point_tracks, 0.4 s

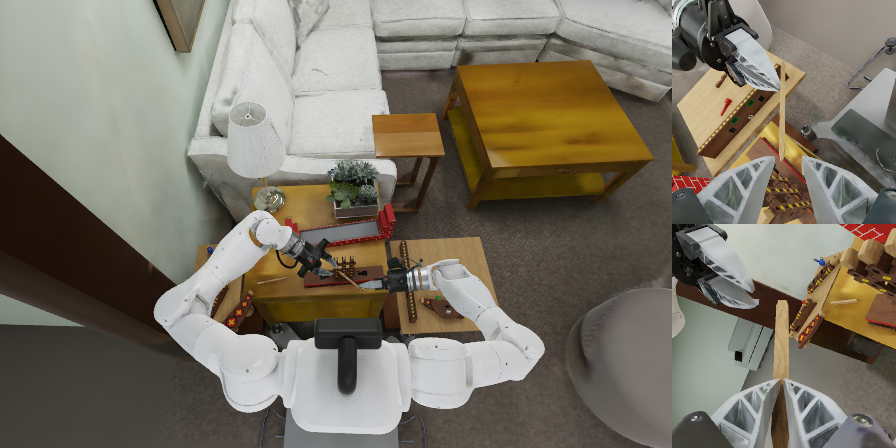R 92 218 1206, -97 15 19, 21 12 97, 11. L -16 153 1197, 67 50 54, -59 80 0, 21. Camera 1389, -1 -50 -87
0: (398.1, 283.5, 1.184)
1: (362.3, 288.1, 1.191)
2: (363.5, 287.6, 1.221)
10: (305.8, 253.1, 1.132)
11: (327.7, 274.0, 1.197)
12: (334.9, 264.4, 1.197)

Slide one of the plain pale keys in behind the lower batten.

0: (395.2, 283.2, 1.184)
1: (359.7, 288.5, 1.192)
2: (360.3, 288.2, 1.211)
10: (305.6, 253.2, 1.131)
11: (327.7, 273.9, 1.197)
12: (334.6, 264.5, 1.197)
